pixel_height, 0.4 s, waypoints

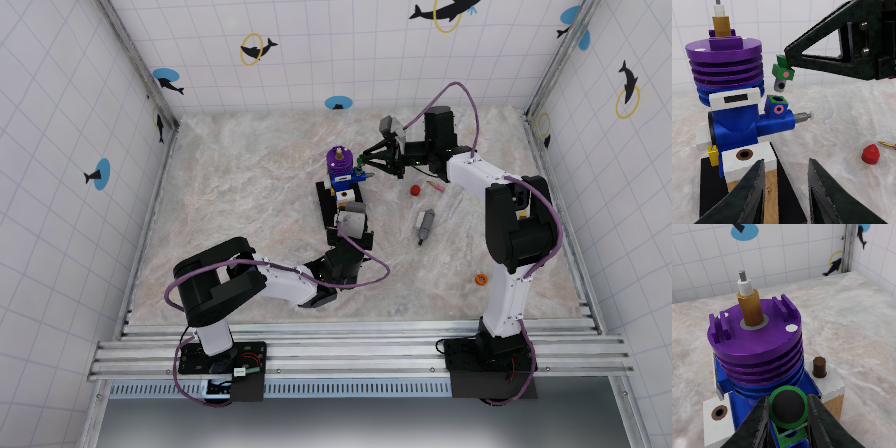R 43 750 608, -96 24 15, 18 10 98, 20. L 9 777 477, 15 8 99, 99 0 -15, 23. Camera 945, -4 87 49, 100 4 0

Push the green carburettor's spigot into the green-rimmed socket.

R368159187499502500493 L355209168500500500499
